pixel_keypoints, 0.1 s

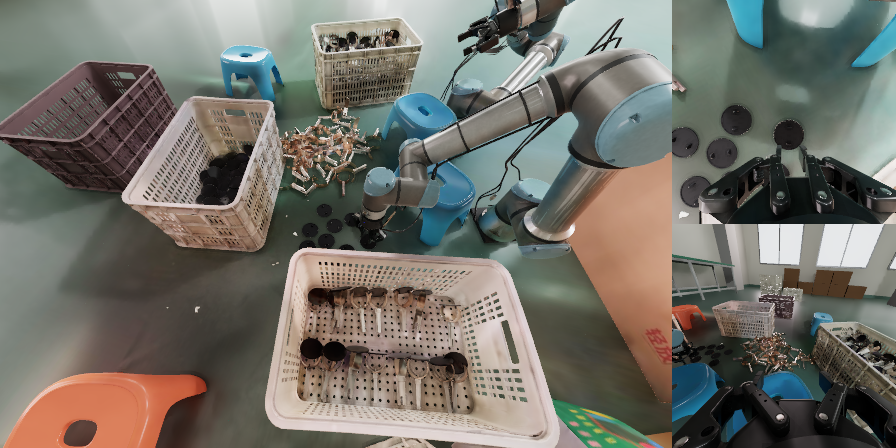R 454 -649 887, -85 23 46, 2 -88 47, 87. L 113 48 884, 0 53 85, 72 59 -37, 31. Camera 837, 0 -52 -85

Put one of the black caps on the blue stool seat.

L535494502537528499525512504
